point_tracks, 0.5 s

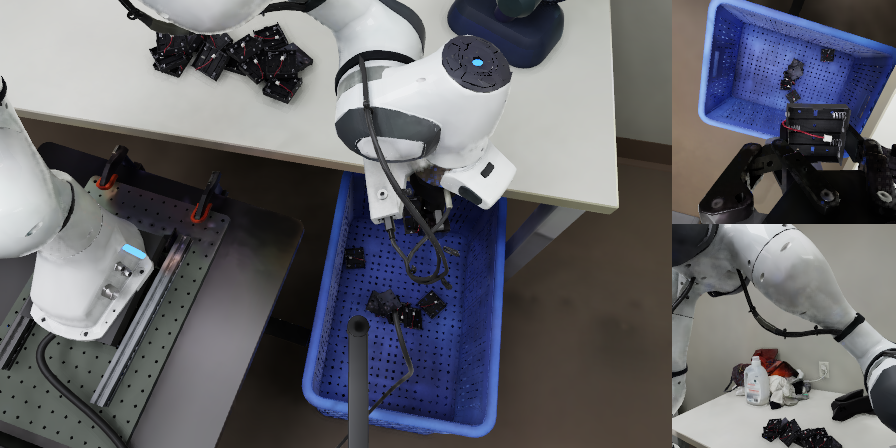R 138 -16 782, 1 41 91, -9 -91 40, 58. Camera 831, 0 -39 -92
0: (435.7, 176.7, 0.673)
1: (426.2, 236.4, 0.766)
2: (418.3, 192.1, 0.798)

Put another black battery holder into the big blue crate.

0: (436.2, 176.5, 0.675)
1: (424.0, 223.0, 0.779)
2: (420.6, 201.3, 0.793)
